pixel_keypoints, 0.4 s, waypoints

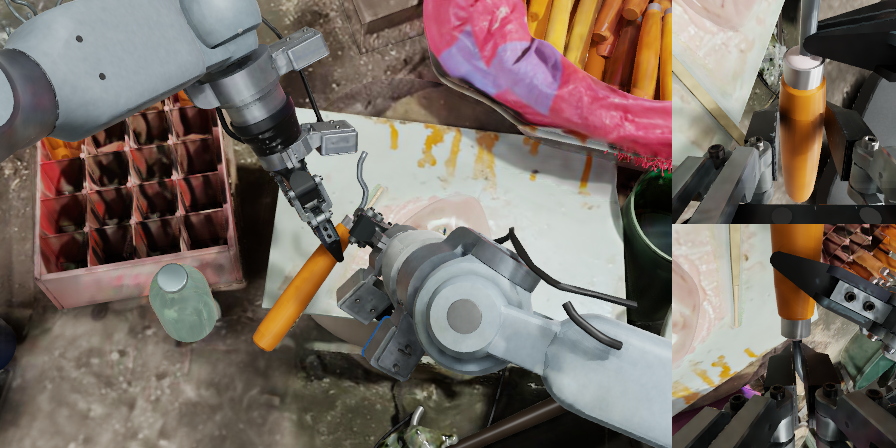R 28 -10 940, -28 -29 91, -79 -46 -39, 5. L -2 29 956, 41 78 47, 31 37 -88, 27. Camera 1203, 0 -44 -90

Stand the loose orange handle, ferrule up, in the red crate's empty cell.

R574549469550509477517481468 L452409500503545505493525496
